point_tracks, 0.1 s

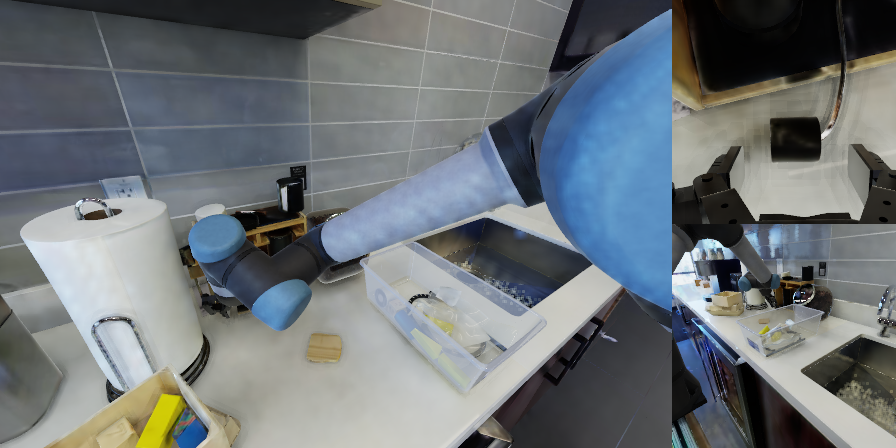R -216 198 585, -15 63 76, 95 -14 29, 62. Camera 636, 2 -89 -45
0: (235.5, 286.3, 0.493)
1: (224.8, 312.9, 0.573)
2: (261.7, 304.6, 0.597)

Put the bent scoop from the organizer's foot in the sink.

0: (235.5, 286.3, 0.493)
1: (234.4, 310.7, 0.579)
2: (252.7, 306.6, 0.591)
